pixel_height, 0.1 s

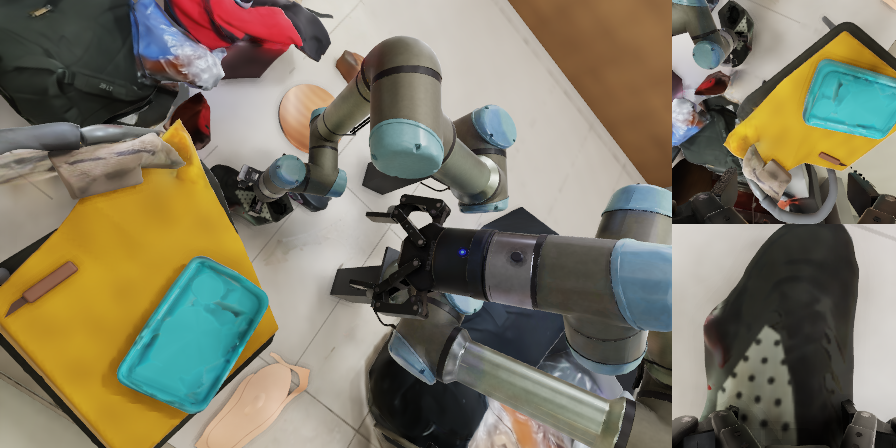R 305 1185 256, 0 100 0, 34 0 94, 71. L 263 471 44, -46 87 15, -29 1 -96, 88. Camera 1247, 43 89 14, 90 -43 0

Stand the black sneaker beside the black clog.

R256197057500500500461
